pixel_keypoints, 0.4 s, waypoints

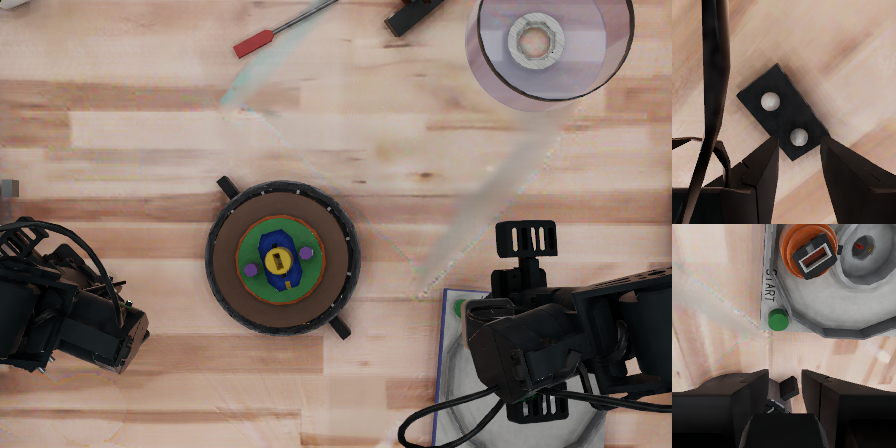R 156 94 726, -32 10 94, 4 100 -9, 21. L -276 71 826, 0 0 100, -71 -70 0, 21. Camera 856, 0 0 -100

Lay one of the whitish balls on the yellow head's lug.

R727644500653612500655667500 L225606515250570512278612513
